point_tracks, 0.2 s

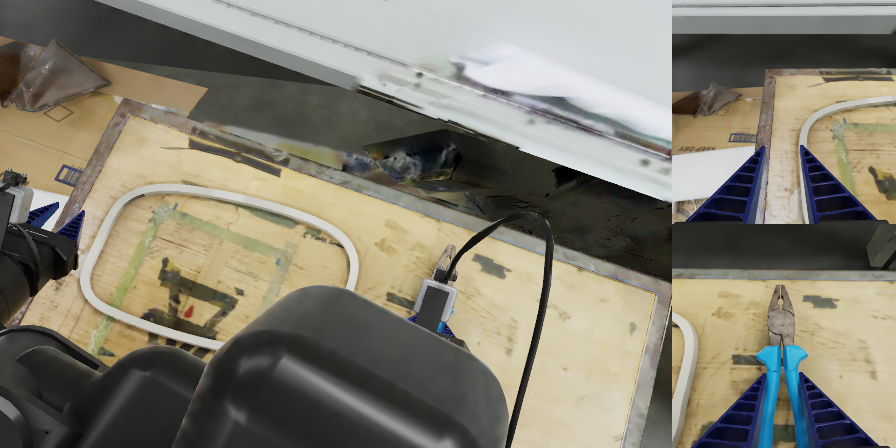R 122 129 1086, 21 -35 91, 95 28 -11, 35. L -353 -17 1099, 27 -55 79, 95 30 -11, 36. Camera 1100, 0 -36 -93
0: (419.0, 370.0, 0.977)
1: (409.9, 316.8, 1.089)
2: (450.4, 329.3, 1.083)
10: (15.0, 265.6, 1.005)
11: (86.6, 217.7, 1.096)
12: (47.9, 205.1, 1.102)

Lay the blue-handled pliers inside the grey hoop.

0: (418.7, 368.7, 0.975)
1: (422.1, 318.8, 1.085)
2: (437.0, 323.2, 1.083)
10: (15.1, 265.8, 1.005)
11: (86.9, 217.9, 1.096)
12: (47.7, 205.1, 1.102)
